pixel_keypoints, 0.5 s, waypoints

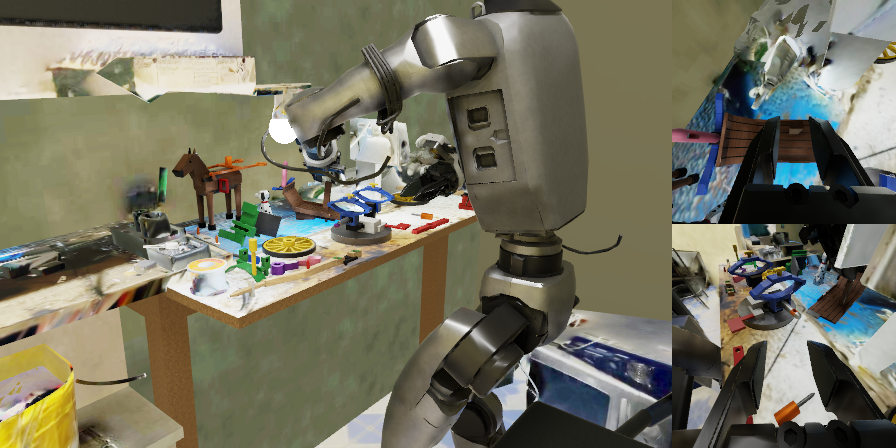R 144 -55 1042, -84 43 -35, -48 -24 85, 37. L -16 -86 1065, 13 45 88, 95 20 -24, 27. Camera 302, 0 -96 -29

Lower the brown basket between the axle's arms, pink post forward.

R622421500585462498565452502 L482389505505445503480438505
